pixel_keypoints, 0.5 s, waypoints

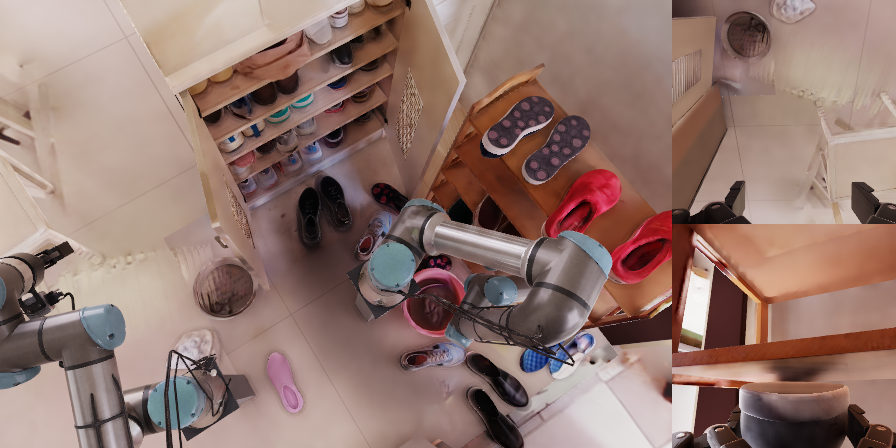R 709 150 1370, 93 -9 36, -21 -94 29, 80. L -620 76 1017, -24 -12 96, -86 49 -16, 87. Camera 1979, 0 -30 -95

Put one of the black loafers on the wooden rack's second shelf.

R714587505749594509742563501
